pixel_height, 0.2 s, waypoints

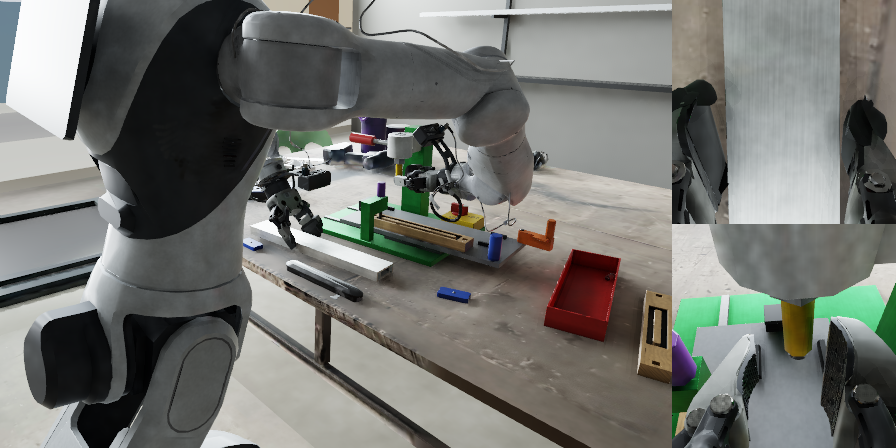R 153 313 1109, -70 15 69, 70 0 71, 35. L -69 418 999, 48 77 -42, -64 -2 -77, 60. Camera 445, 0 36 93, 100 0 0

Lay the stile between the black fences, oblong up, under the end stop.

R413175150507503495540 L308219073493495504459
